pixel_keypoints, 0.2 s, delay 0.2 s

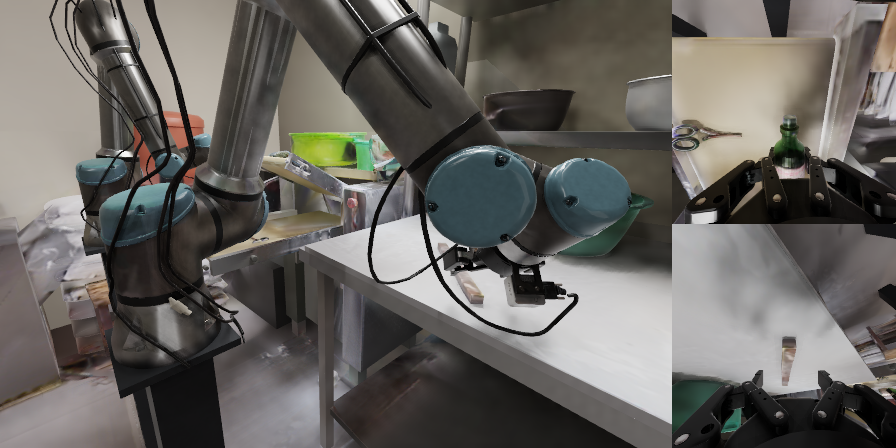R 270 92 594, 5 40 92, -100 -2 6, 87. L -384 -27 1199, 25 84 49, -66 -22 72, 45. Camera 378, 0 -96 -29

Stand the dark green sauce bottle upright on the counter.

R669537494670568495611565495 L389447499401487487404489511
